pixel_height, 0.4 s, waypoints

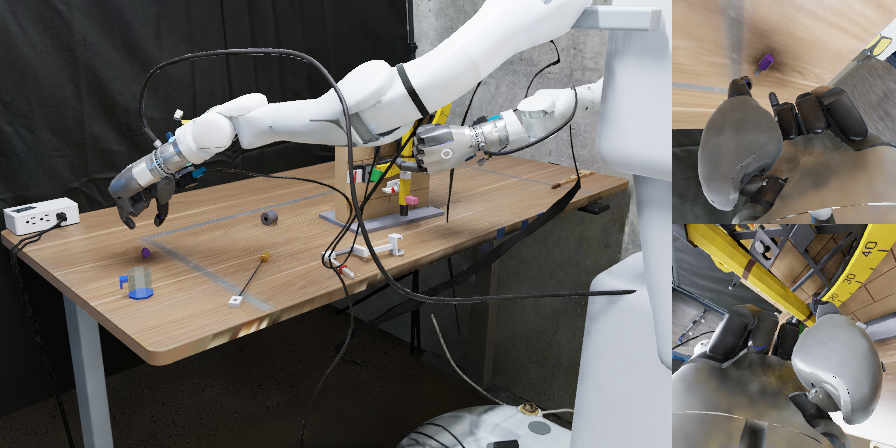R 148 326 1427, -56 -8 82, 82 0 57, 19, tips -78 -148 222, -76 -176 223, -38 -138 130, -17 -140 127, 0 -149 119. L -377 430 1274, 1 99 15, -98 3 -19, 35, tips -57 148 219, -57 194 221, -22 149 125, -2 151 121, 15 158 110. Camera 496, 0 32 95, 100 0 0

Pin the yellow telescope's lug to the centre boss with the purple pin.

R406155170500500500481t500500500i500500500 L147250018500499501499t500499500i500500500l500500500
